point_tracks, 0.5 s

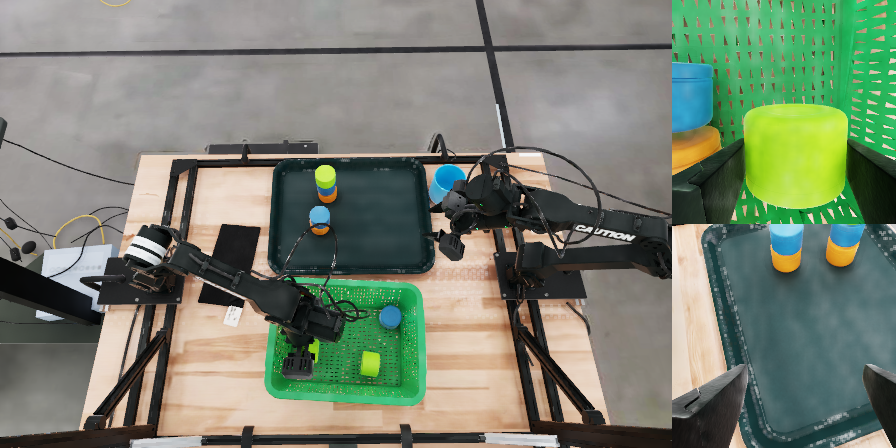R 218 -3 928, -68 9 73, 31 -86 40, 62. L -65 285 917, 13 64 76, -7 77 -63, 51. Camera 1036, -1 -42 -91
0: (479.0, 217.4, 0.840)
1: (426.5, 238.3, 0.912)
2: (434.2, 208.0, 0.944)
10: (297.1, 325.4, 0.825)
11: (305.9, 364.0, 0.894)
12: (309.5, 334.0, 0.939)

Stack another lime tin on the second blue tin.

0: (479.0, 217.3, 0.840)
1: (426.4, 238.4, 0.911)
2: (434.2, 207.7, 0.944)
10: (293.5, 316.3, 0.805)
11: (309.4, 355.6, 0.872)
12: (305.9, 331.8, 0.912)
